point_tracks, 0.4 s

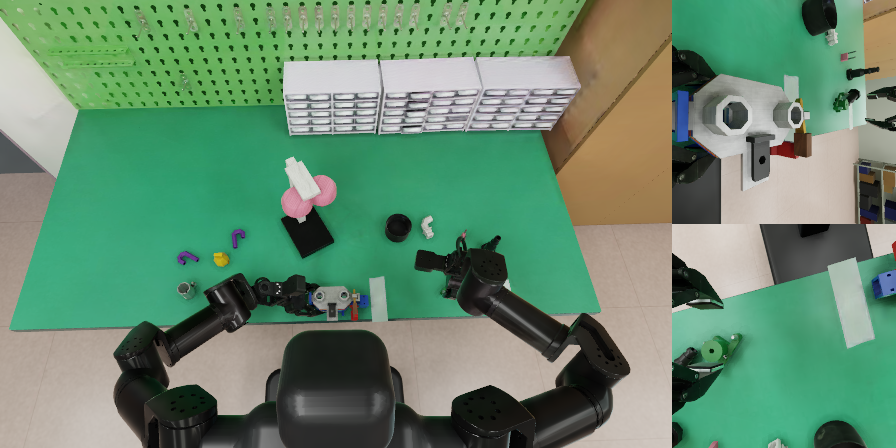R 325 176 1188, -3 40 92, 22 -89 40, 57. L -43 237 1249, 82 23 52, 3 90 -44, 56. Camera 1248, 0 -45 -89
0: (461.3, 272.9, 1.078)
1: (447.0, 297.8, 1.173)
2: (449.9, 272.4, 1.204)
10: (286.9, 296.4, 1.186)
11: (322.0, 314.3, 1.232)
12: (321.7, 289.8, 1.266)

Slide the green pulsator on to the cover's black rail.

0: (467.6, 271.5, 1.096)
1: (450.1, 295.9, 1.190)
2: (460.4, 273.6, 1.219)
10: (286.9, 296.4, 1.186)
11: (321.9, 312.2, 1.235)
12: (321.7, 291.8, 1.263)
